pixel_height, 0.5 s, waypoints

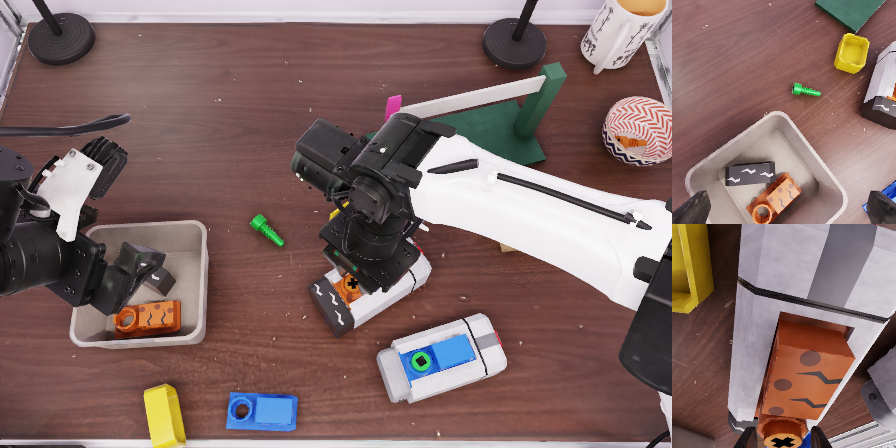R 30 634 226, -12 98 -13, 74 0 -67, 32. L -224 514 227, 39 77 50, 83 -7 -55, 94. Camera 723, 0 90 43, 100 0 0

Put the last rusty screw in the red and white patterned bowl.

R354280088500499500499 L121238208500500500501
